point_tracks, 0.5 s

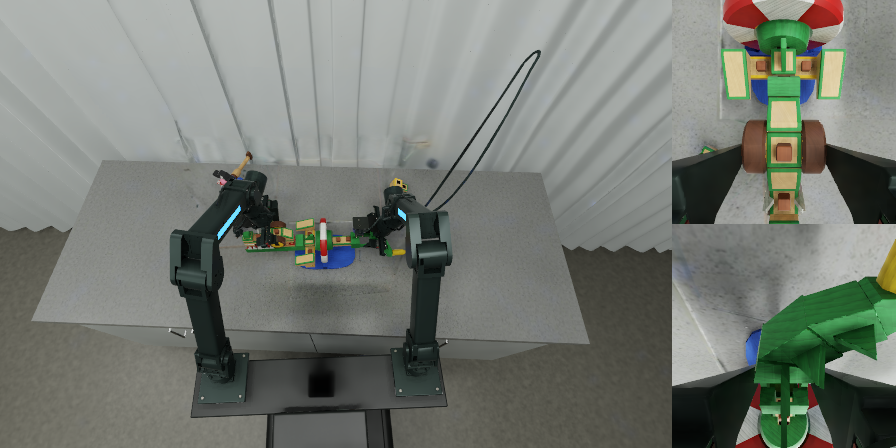R 101 52 1151, -49 43 76, 4 88 -47, 44. L -185 23 1068, 27 44 86, 4 88 -47, 71. Camera 1137, -1 -46 -89
0: (387.7, 224.1, 1.060)
1: (365.3, 231.1, 1.166)
2: (366.9, 248.3, 1.136)
10: (258.5, 213.4, 0.966)
11: (275.9, 244.8, 1.047)
12: (277.0, 218.5, 1.090)

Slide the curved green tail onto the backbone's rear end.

0: (378.5, 224.4, 1.061)
1: (356.8, 233.5, 1.162)
2: (357.7, 245.8, 1.140)
10: (258.2, 213.4, 0.966)
11: (275.9, 242.5, 1.051)
12: (276.9, 220.5, 1.086)
